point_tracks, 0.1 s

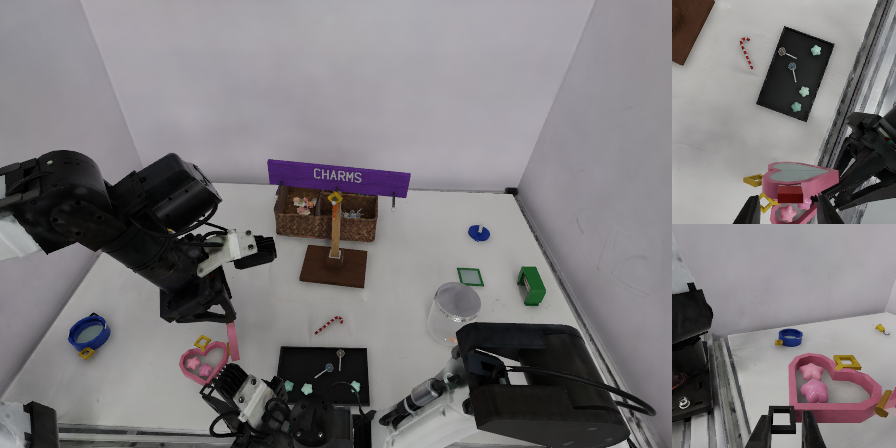R -174 245 545, -90 -27 34, 43 -62 65, 16. L -155 111 527, 37 58 72, 33 64 -69, 32. Camera 691, 2 -74 -67
0: (286.5, 433.5, 0.505)
1: (206.5, 406.7, 0.534)
2: (222.6, 383.8, 0.557)
10: (163.6, 259.2, 0.441)
11: (226.9, 319.4, 0.509)
12: (221.9, 289.8, 0.545)

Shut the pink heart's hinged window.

0: (286.5, 433.5, 0.505)
1: (209.4, 402.7, 0.538)
2: (220.0, 387.6, 0.553)
10: (171.4, 268.1, 0.453)
11: (229.8, 327.6, 0.521)
12: (224.8, 298.2, 0.557)
